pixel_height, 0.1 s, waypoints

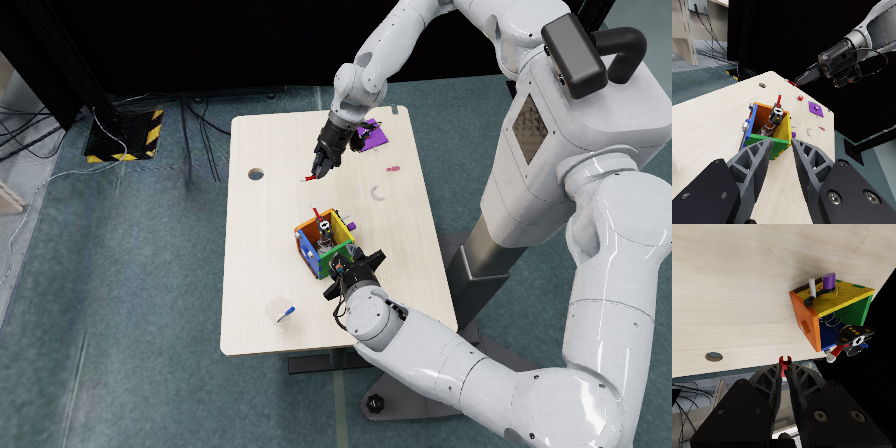R -59 871 656, -42 84 -34, 21 -27 -94, 7. L 13 851 423, -22 50 83, 78 -41 46, 22. Camera 1071, 0 86 50, 100 0 0

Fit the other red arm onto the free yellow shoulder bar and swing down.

R327185198494477512493 L345251227505494475499
